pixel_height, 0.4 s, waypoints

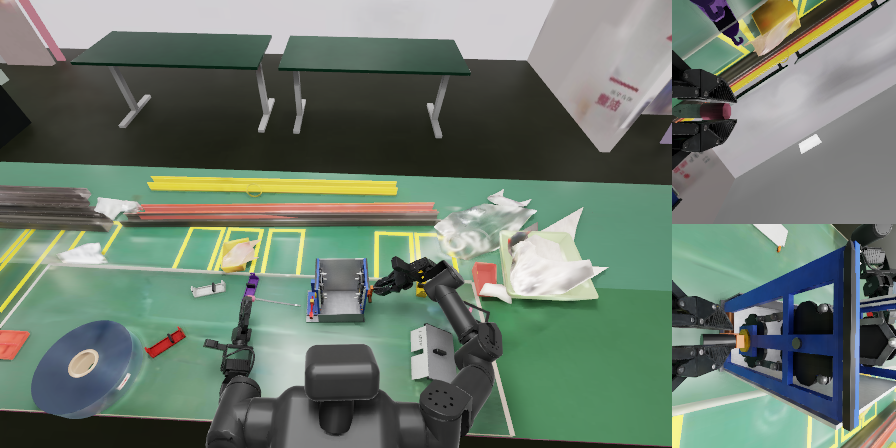R 179 1174 636, -71 71 -1, -2 0 100, 18. L -345 1152 571, 4 -23 97, 52 -83 -22, 22. Camera 1324, 1 77 64, 100 -1 0

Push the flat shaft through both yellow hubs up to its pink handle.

R377288150500500500491 L255296121478502450487
